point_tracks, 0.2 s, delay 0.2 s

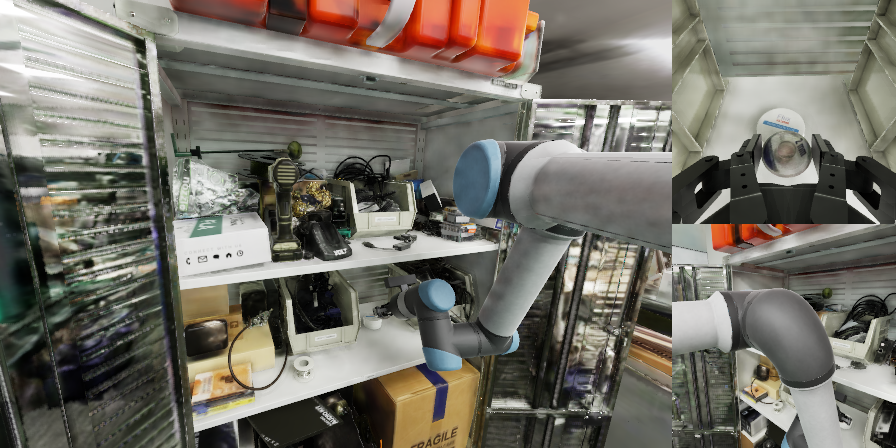R 156 282 873, -28 42 86, 94 -5 33, 43. Camera 527, 2 -98 -20
0: (402.9, 305.7, 0.770)
1: (375.7, 313.1, 0.863)
2: (393.0, 310.0, 0.884)

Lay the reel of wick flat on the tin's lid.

0: (399.8, 306.1, 0.776)
1: (378.8, 313.4, 0.874)
2: (385.3, 312.3, 0.882)
